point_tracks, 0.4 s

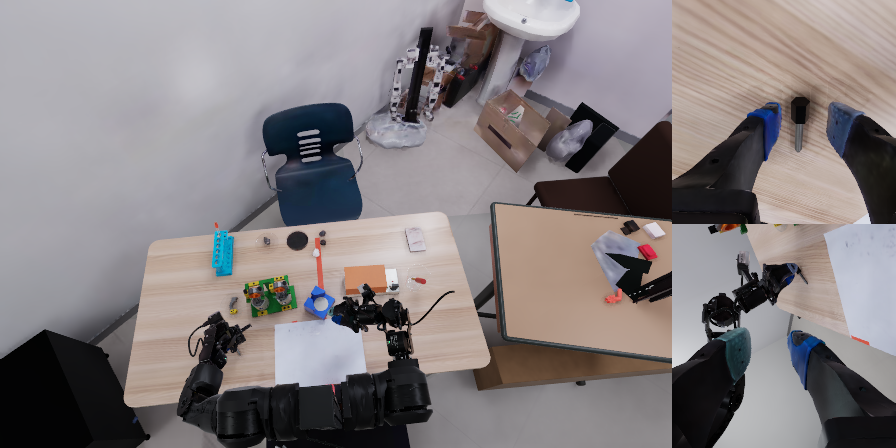R -13 274 1067, -89 14 44, 40 71 58, 24. L -345 402 1202, -3 43 90, 83 -50 26, 28. Camera 1251, -2 -50 -87
0: (368.7, 314.5, 1.014)
1: (328.5, 311.6, 1.054)
2: (334.5, 319.7, 1.079)
10: (224.6, 338.2, 1.094)
11: (240.1, 339.1, 1.208)
12: (227.2, 347.4, 1.196)

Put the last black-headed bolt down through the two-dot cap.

0: (368.7, 314.5, 1.014)
1: (328.5, 311.5, 1.054)
2: (334.6, 319.7, 1.079)
10: (225.0, 338.4, 1.097)
11: (240.5, 339.2, 1.211)
12: (227.4, 347.7, 1.198)
